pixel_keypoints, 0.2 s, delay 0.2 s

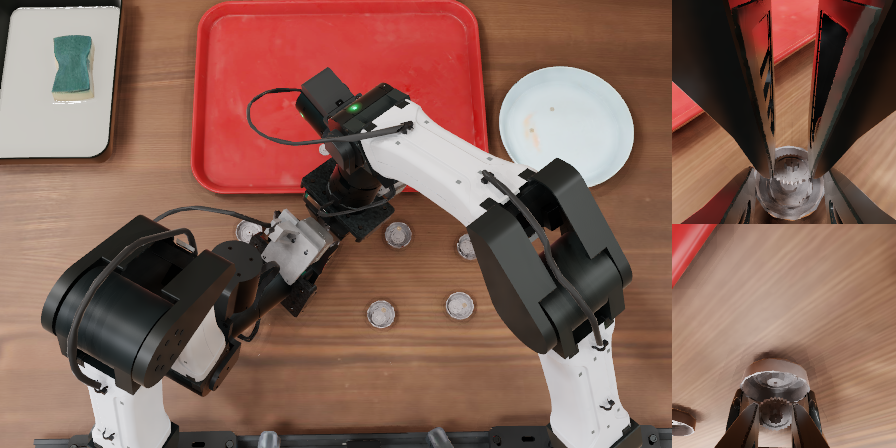R -8 10 916, -26 51 82, 70 69 -20, 17. L -20 25 928, 63 -47 62, 71 68 -21, 34. Camera 913, 0 -30 -95

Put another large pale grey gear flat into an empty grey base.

R518433509484497508501522509 L421600500498547500472509500
